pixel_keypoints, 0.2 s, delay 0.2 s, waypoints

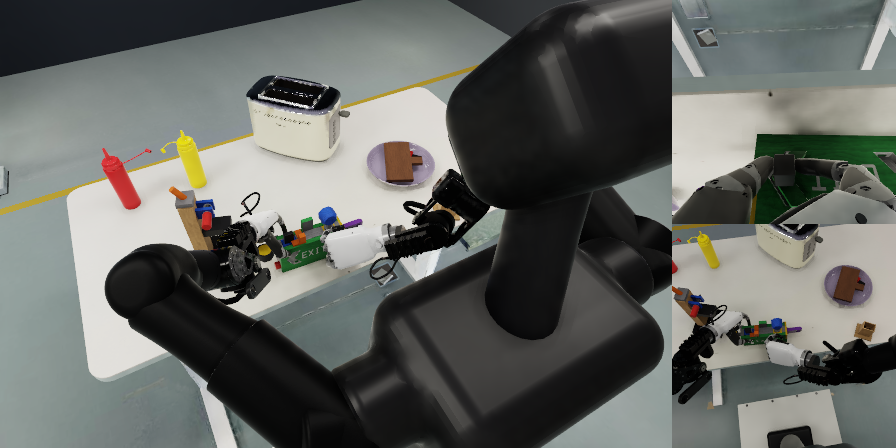R 9 68 963, -23 18 96, -91 31 -28, 14, tips -21 121 183, -23 160 202, -34 117 152, -55 123 145, -76 129 139. L -110 44 937, 58 46 68, -16 -75 64, 48, tips 20 123 171, 22 204 183, 30 145 130, 52 150 125, 74 154 119. Camera 811, 0 -66 -75

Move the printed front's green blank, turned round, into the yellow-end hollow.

R521537494510543493502548497i500500500 L415494501453526484454536517t500500500i500500500l500500500
